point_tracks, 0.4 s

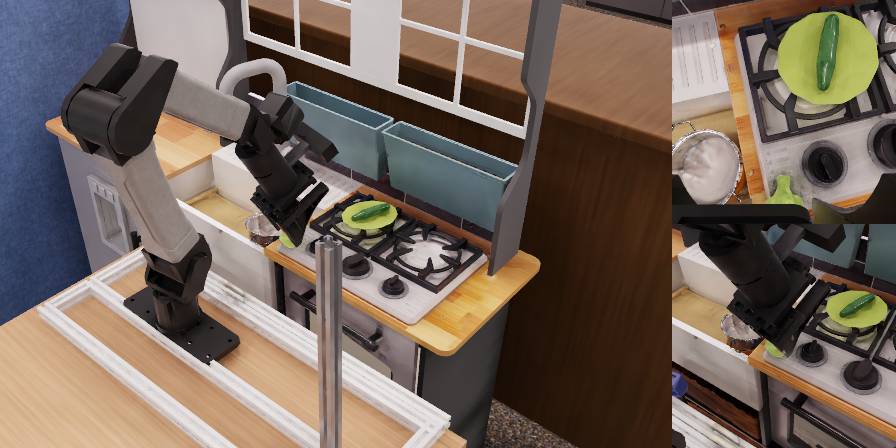R -84 15 1254, 39 55 73, 58 47 -67, 56. Camera 762, 0 -82 -58
0: (252.9, 191.6, 1.166)
1: (274.9, 222.4, 1.279)
2: (298.6, 243.7, 1.229)

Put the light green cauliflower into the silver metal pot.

0: (255.6, 196.5, 1.171)
1: (274.8, 227.4, 1.284)
2: (299.8, 248.6, 1.235)
